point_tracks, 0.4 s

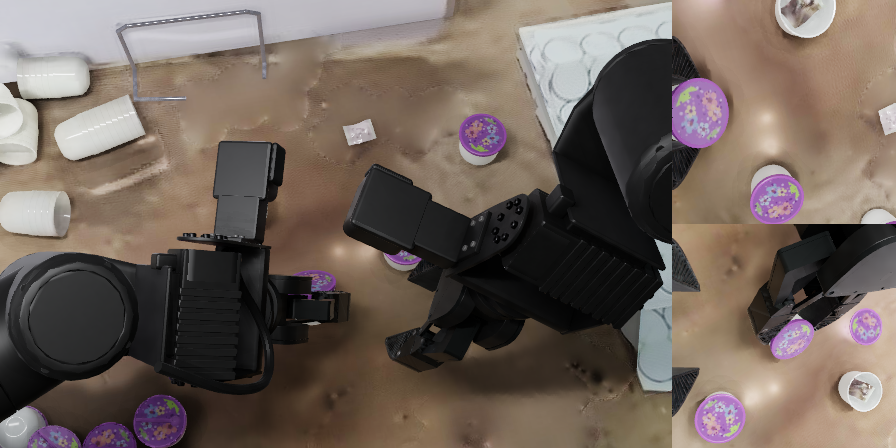R 68 72 759, -32 24 91, 35 -86 36, 57. L -24 73 820, 28 6 96, 96 5 -28, 44. Camera 828, 0 -39 -92
0: (479.4, 281.7, 0.649)
1: (399.6, 347.6, 0.745)
2: (428.1, 268.1, 0.772)
10: (264.1, 305.5, 0.705)
11: (342.6, 304.7, 0.811)
12: (278.2, 299.6, 0.829)

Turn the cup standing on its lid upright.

0: (480.7, 280.7, 0.648)
1: (400.4, 347.7, 0.744)
2: (429.4, 266.9, 0.772)
10: (265.9, 344.1, 0.710)
11: (343.4, 308.7, 0.815)
12: (282.4, 296.5, 0.830)
